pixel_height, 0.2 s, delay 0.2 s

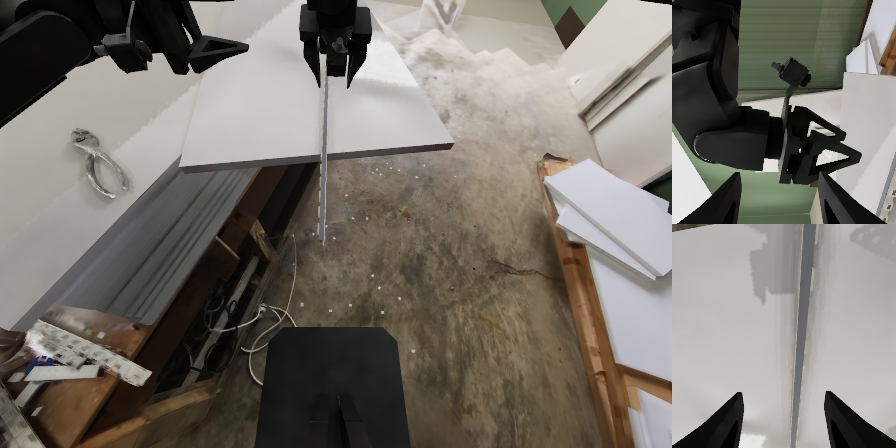R 3 207 422, -1 99 16, -100 0 -2, 49. L -128 114 359, 100 2 -1, -2 100 2, 47. Base. Camera 513, 3 87 50, 100 -3 0

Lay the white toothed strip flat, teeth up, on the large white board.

R328098269482503500501 L231024399500500499501 B500500501
